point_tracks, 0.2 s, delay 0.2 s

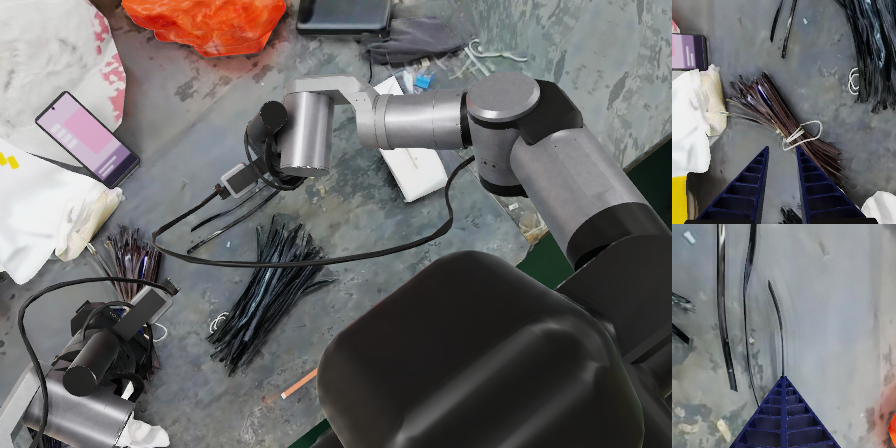R -119 -107 1179, -34 12 93, -59 -80 -11, 1. L -301 139 1029, -1 -24 97, 70 69 18, 29. Camera 1173, 0 -17 -99
0: (284.2, 143.4, 1.067)
1: (268.8, 165.0, 1.181)
2: (261.1, 154.8, 1.178)
10: (104.9, 353.7, 0.912)
11: (142.6, 330.2, 1.033)
12: (117.4, 307.9, 1.024)

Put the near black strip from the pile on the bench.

0: (284.3, 145.1, 1.078)
1: (268.9, 166.2, 1.191)
2: (261.7, 156.7, 1.189)
10: (104.8, 353.6, 0.912)
11: (142.7, 330.4, 1.033)
12: (117.1, 307.8, 1.024)
